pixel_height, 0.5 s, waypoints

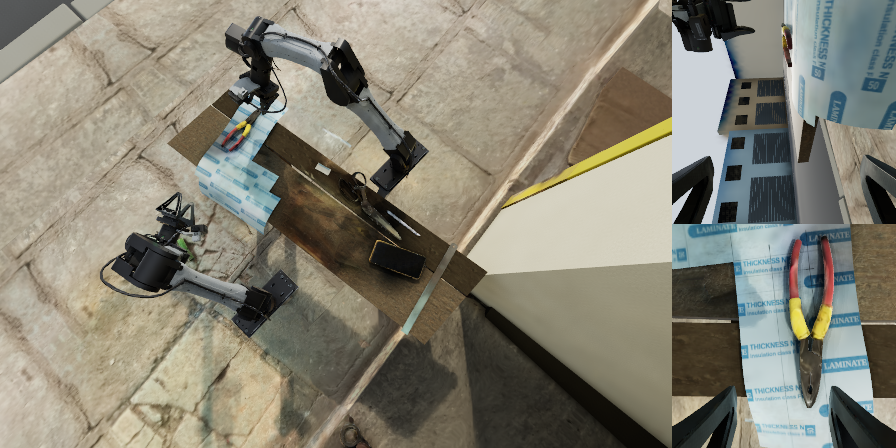R -236 957 557, -27 88 -38, -80 1 59, 59. L -466 1021 261, 32 6 95, -3 100 -5, 97. Camera 1077, 1 98 18, 100 -1 0

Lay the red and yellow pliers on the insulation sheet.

R257106119500500500501 L185202056500500500501
